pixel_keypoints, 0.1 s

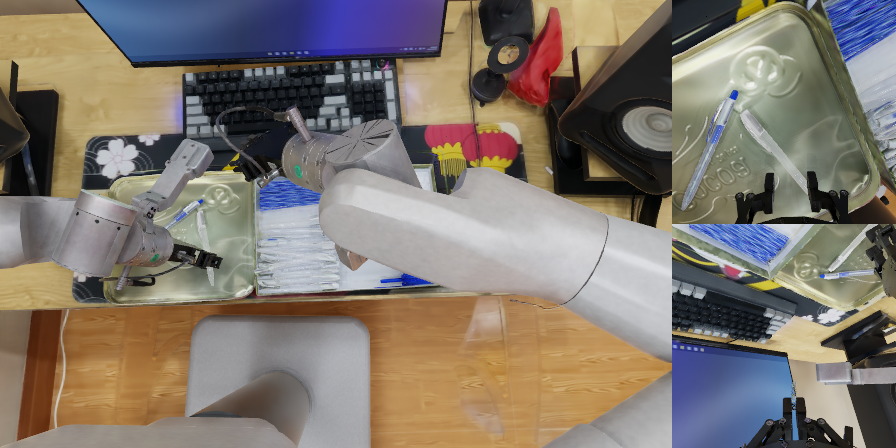R -104 -98 575, -54 -24 80, -72 63 -30, 4. L -222 48 743, 14 14 98, 92 34 -19, 32. Camera 768, -1 -23 -97

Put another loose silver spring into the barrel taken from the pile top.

R463399500424375498411389501 L341526508383554510352531505
